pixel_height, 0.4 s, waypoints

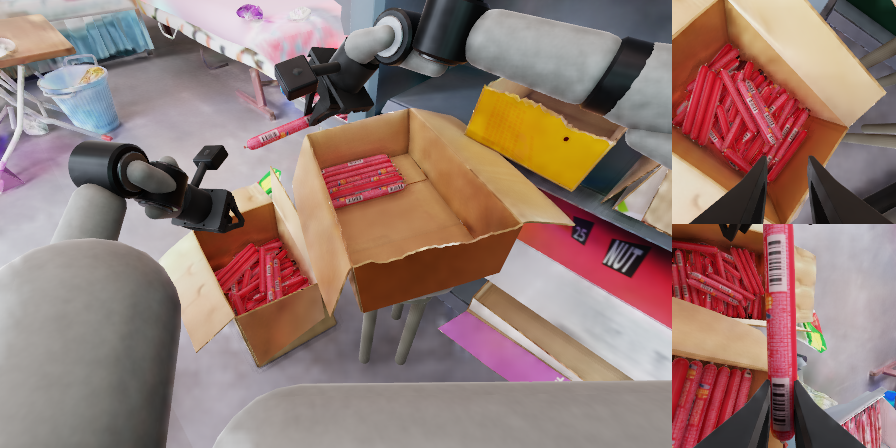R -39 267 497, -54 80 24, -47 -53 70, 14. L -193 443 433, 35 82 45, 92 -22 -32, 25. Base. Camera 864, 0 72 69, 100 0 0

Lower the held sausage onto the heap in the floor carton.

R284113593516489502493 L225197477502521499506 B500500500
